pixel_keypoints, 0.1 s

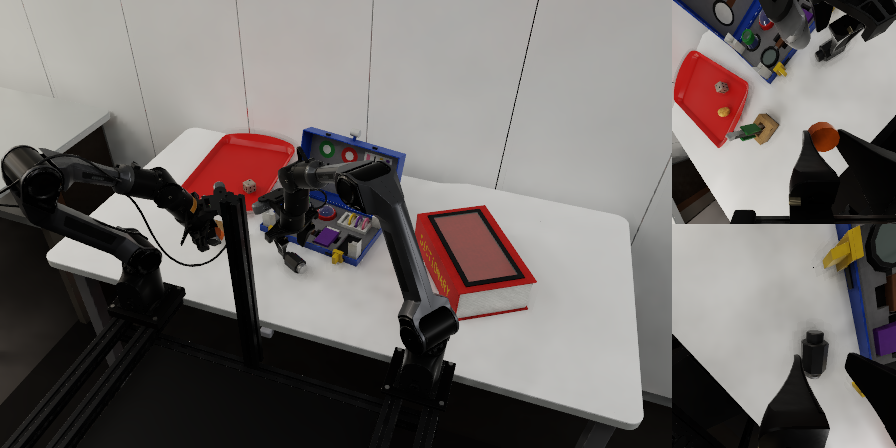R -109 53 1390, -8 72 69, 76 -41 51, 51. L -281 23 1318, 29 41 87, 28 83 -48, 35. Camera 991, 1 -77 -63

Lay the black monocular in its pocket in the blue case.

R458486513443550512469529513 L352481500381527502378503498
